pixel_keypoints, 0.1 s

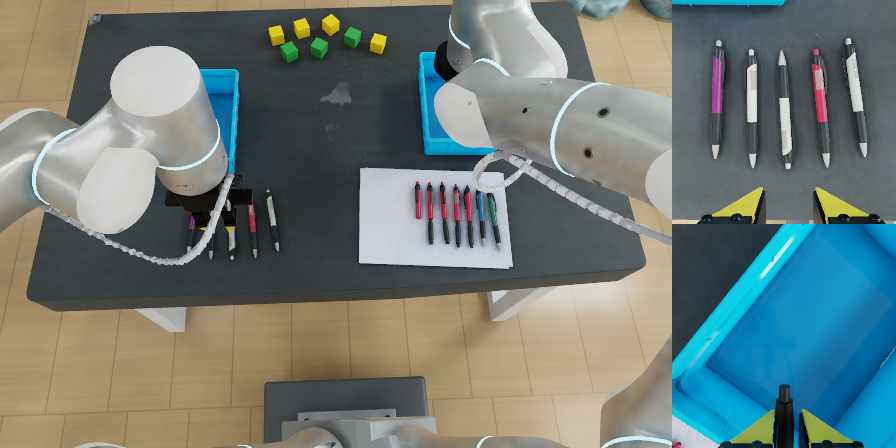R 256 -218 1024, 4 32 95, 78 -60 17, 9. L -204 1 894, -1 38 93, 100 -3 3, 23. Camera 967, 1 -38 -92

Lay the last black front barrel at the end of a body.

R622332476610384480619377476 L369457500399501500371501500
